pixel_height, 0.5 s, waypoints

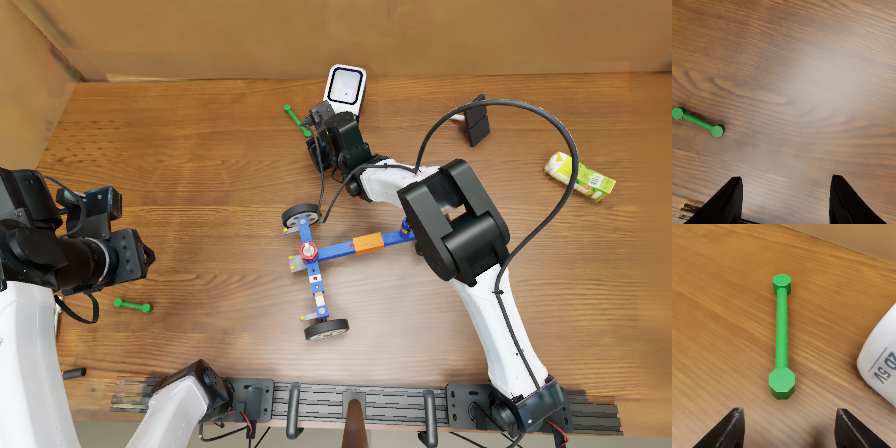R -78 711 514, -48 50 72, 83 0 55, 45. L -332 520 163, -7 95 32, 97 -1 24, 40. Camera 748, -4 92 38, 100 5 0

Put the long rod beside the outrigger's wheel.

R310135016500498500498 L134260228500500500499
